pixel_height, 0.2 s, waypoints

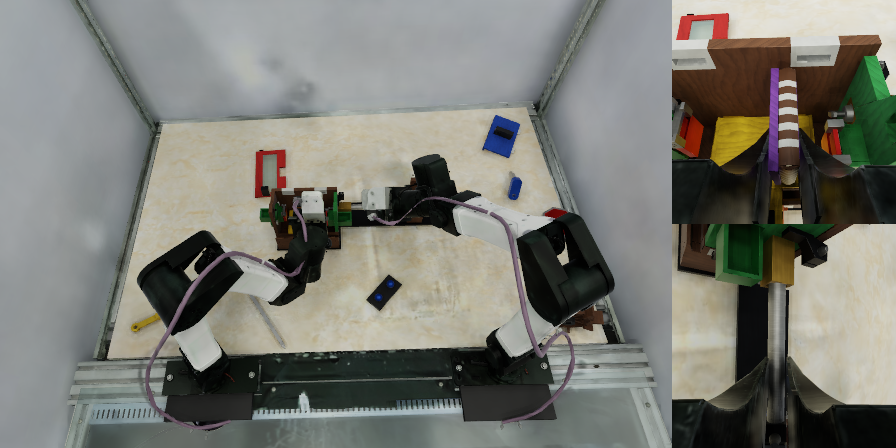R 62 851 549, -78 53 33, -1 -53 85, 13. L -88 863 534, 2 19 98, 100 0 -2, 16. Camera 963, -3 86 51, 100 4 0

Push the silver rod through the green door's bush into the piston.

R377206112477501500487 L314216100500500500484
